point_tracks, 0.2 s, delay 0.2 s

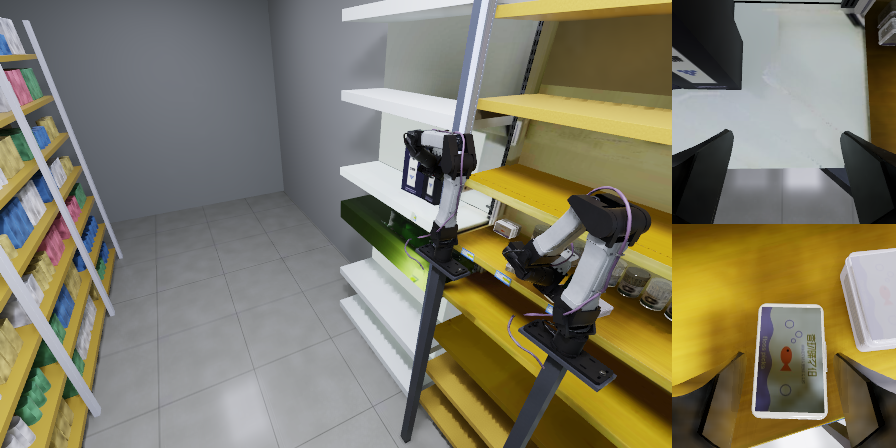R 729 220 1032, 91 25 33, 18 47 -86, 72. L 450 -205 1390, 75 31 58, 45 40 -80, 87. Camera 719, 0 -87 -49
0: (532.8, 284.0, 0.992)
1: (547.7, 282.3, 1.071)
2: (570.0, 300.5, 0.992)
10: (421.9, 166.3, 1.320)
11: (446.9, 181.2, 1.348)
12: (429.7, 174.3, 1.433)

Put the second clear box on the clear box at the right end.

0: (532.9, 284.1, 0.991)
1: (551.7, 285.5, 1.056)
2: (565.8, 297.0, 1.006)
10: (421.9, 166.3, 1.320)
11: (446.9, 181.2, 1.348)
12: (429.7, 174.2, 1.433)
